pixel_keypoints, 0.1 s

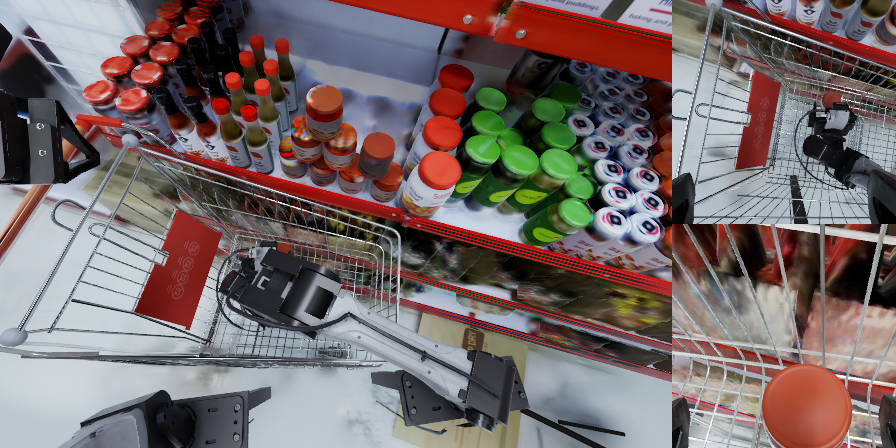R -181 89 839, -1 -57 82, 100 -1 1, 91. L -294 -67 288, -9 -5 99, 100 -3 9, 87. Camera 562, 5 -45 -89

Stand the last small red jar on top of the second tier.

R436600517423558523464554516 L087344500259398499150400500
